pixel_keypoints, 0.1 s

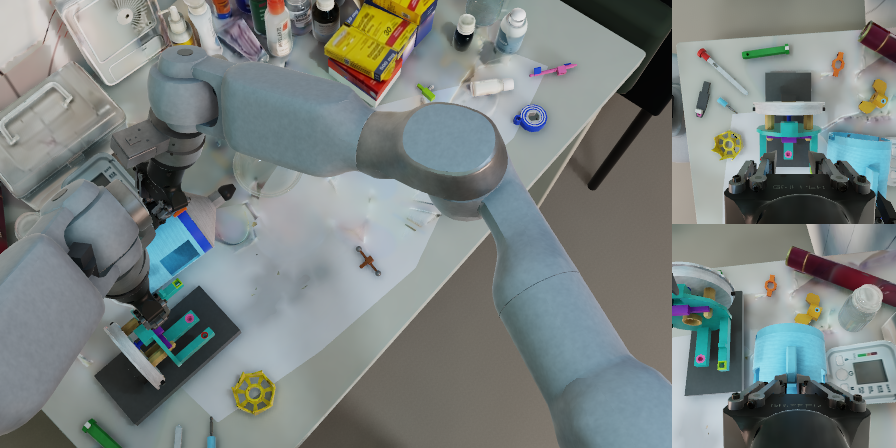R -277 2 1221, -34 56 76, -62 -74 27, 12. L -249 118 1096, -2 37 93, -69 -68 26, 39. Camera 1280, 0 -35 -94

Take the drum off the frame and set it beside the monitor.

R329430500319510501311494499 L299595506304614505330658506
